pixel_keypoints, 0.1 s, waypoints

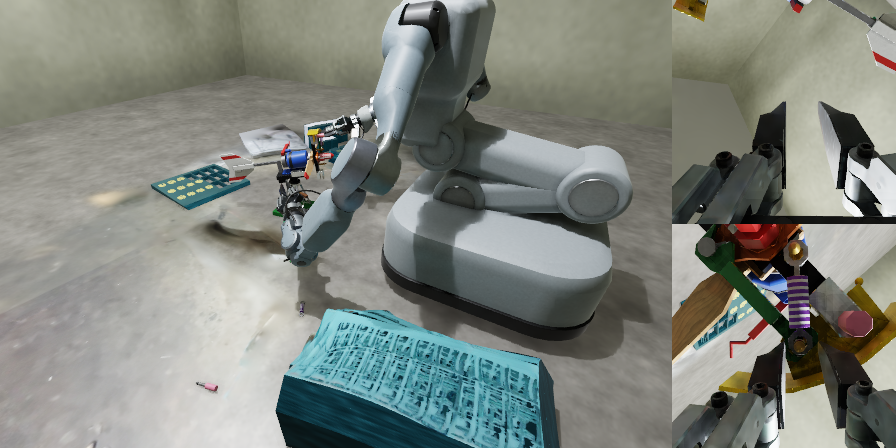R -56 -352 1358, -93 33 15, -21 -16 -96, 22. L -172 -135 1156, -27 -69 67, -77 57 28, 20. Camera 770, 1 -84 -54

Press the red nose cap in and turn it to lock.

R514350500487371504485363495 L456487505436456486445441483
